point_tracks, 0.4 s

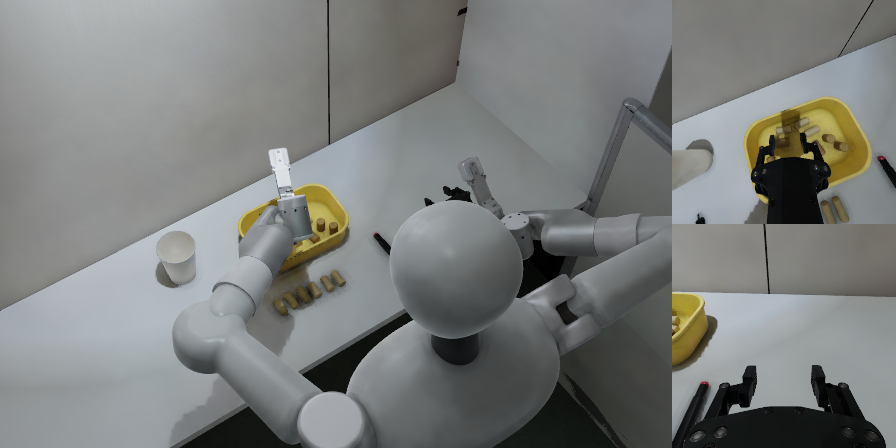R 237 -60 1983, -54 -35 77, 81 -48 35, 48. L -132 -24 1989, -19 -5 98, 96 -20 18, 47. Camera 1695, 0 -59 -81
0: (474.3, 215.5, 1.891)
1: (428.1, 204.8, 1.971)
2: (451.1, 190.8, 1.995)
10: (285.7, 215.7, 1.871)
11: (292.7, 210.8, 1.995)
12: (264.2, 216.5, 1.983)

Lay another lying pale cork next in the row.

0: (474.4, 215.5, 1.891)
1: (428.0, 204.9, 1.971)
2: (451.1, 190.7, 1.995)
10: (282.9, 214.2, 1.891)
11: (285.4, 206.3, 2.014)
12: (258.4, 215.7, 1.998)
